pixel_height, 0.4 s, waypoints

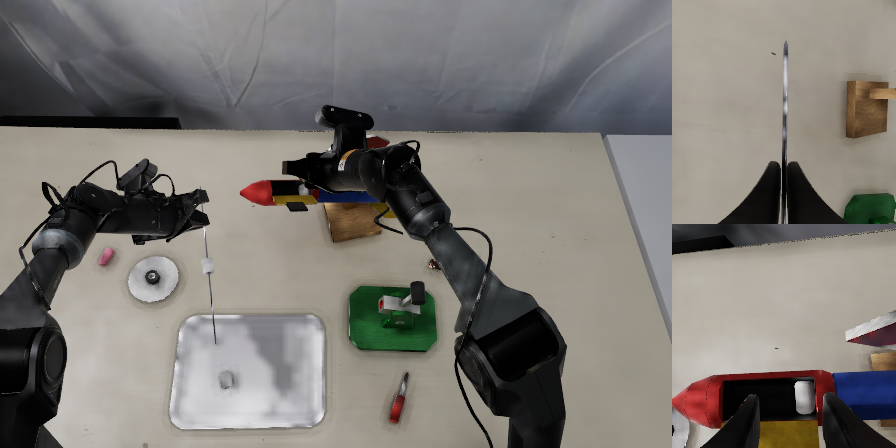R -3 699 480, -43 76 48, 90 39 19, 32. L -201 787 436, 53 76 38, 76 -62 17, 2. Camera 926, 4 88 48, 100 -4 0

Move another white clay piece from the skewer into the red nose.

R317170234499501499501 L199219138500500500498
